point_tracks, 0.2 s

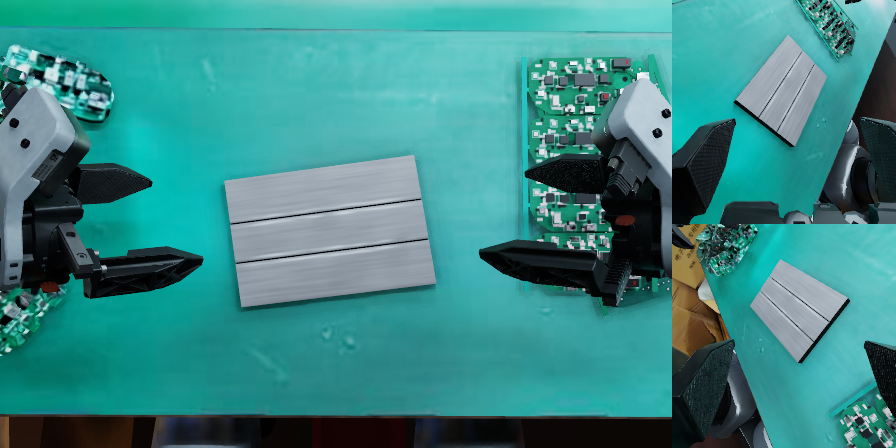R 120 -6 586, -83 -7 55, 47 -62 63, 82. L -113 -4 584, 80 -8 59, 51 61 -61, 81. Camera 694, 1 -6 -100
0: (714.1, 228.3, 0.520)
1: (490.8, 264.2, 0.554)
2: (544.5, 169.3, 0.618)
10: (-30.3, 233.6, 0.513)
11: (193.9, 266.6, 0.553)
12: (133.5, 173.5, 0.614)

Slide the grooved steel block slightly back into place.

0: (708.3, 221.2, 0.522)
1: (487.5, 262.5, 0.558)
2: (540.2, 164.1, 0.621)
10: (-24.4, 230.7, 0.515)
11: (197.8, 268.1, 0.556)
12: (137.4, 171.0, 0.617)
